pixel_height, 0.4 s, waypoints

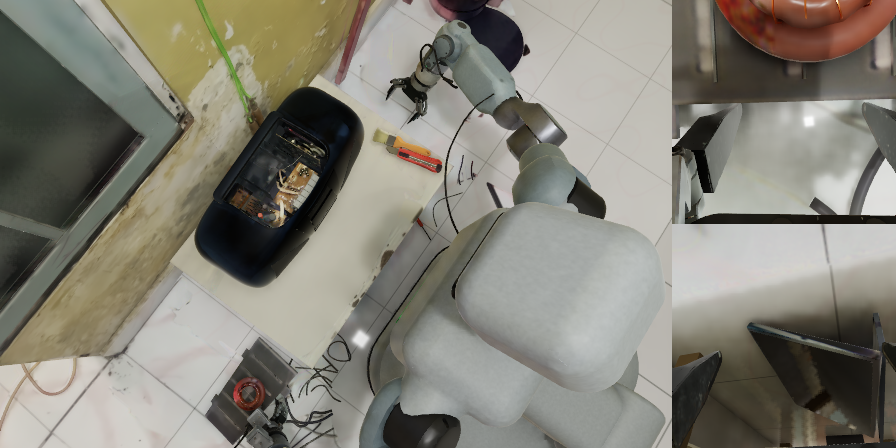R 194 1326 612, -39 88 -28, 66 5 -75, 101. L -207 1426 -305, -26 93 26, 69 -1 72, 76. Camera 1442, 0 98 18, 100 0 0

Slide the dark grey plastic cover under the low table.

R397112116500500500501 L253396017500501501499
